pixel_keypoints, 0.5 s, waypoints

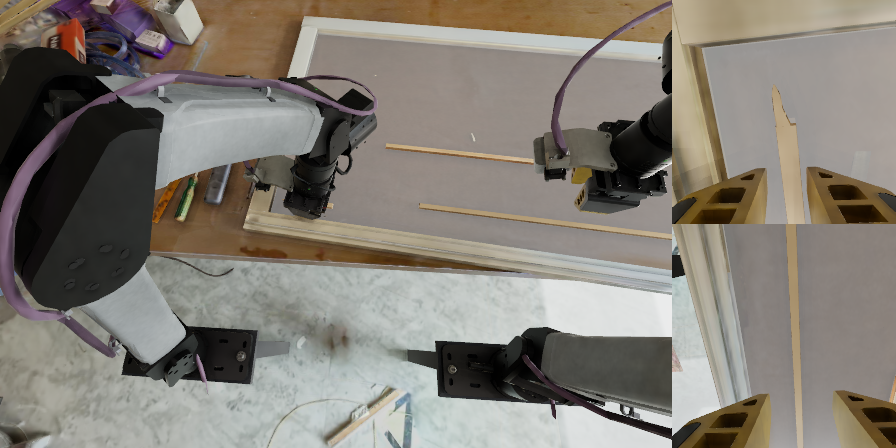R 352 -49 451, 3 36 93, 15 -92 35, 32. L -52 -40 585, -16 31 94, 24 -91 34, 20. Camera 545, -4 -35 -93

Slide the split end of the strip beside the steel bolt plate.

R822372500747473500743426500 L477421494473460490470473501
